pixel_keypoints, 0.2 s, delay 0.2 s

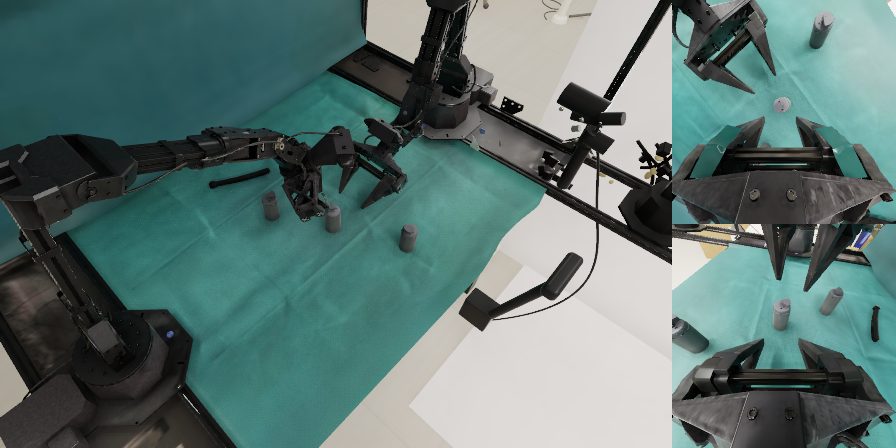R 38 -62 965, -61 79 -4, -76 -57 30, 60. L -30 -51 875, 39 41 83, 17 85 -50, 53. Camera 775, 0 -60 -80

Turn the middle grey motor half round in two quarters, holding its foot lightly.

R549408517531483502502454512 L467408527490487511489442522
